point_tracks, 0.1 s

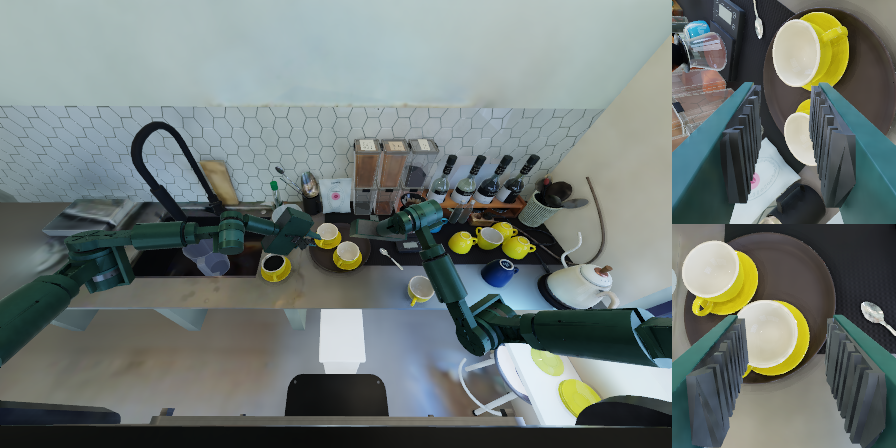R 107 36 793, -14 13 98, 99 11 12, 36. L -74 54 781, 63 23 74, -63 71 31, 23. Base. Camera 854, 0 -66 -75
0: (377.2, 230.9, 0.675)
1: (358.7, 233.4, 0.790)
2: (374.1, 235.2, 0.797)
10: (287.5, 232.7, 0.692)
11: (311.1, 243.9, 0.788)
12: (318.5, 235.3, 0.775)
base: (0.000, 0.000, 0.000)

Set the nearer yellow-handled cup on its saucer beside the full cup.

0: (376.5, 233.8, 0.686)
1: (358.4, 235.9, 0.800)
2: (373.6, 237.6, 0.807)
10: (288.3, 235.3, 0.702)
11: (311.6, 245.9, 0.798)
12: (318.8, 237.5, 0.785)
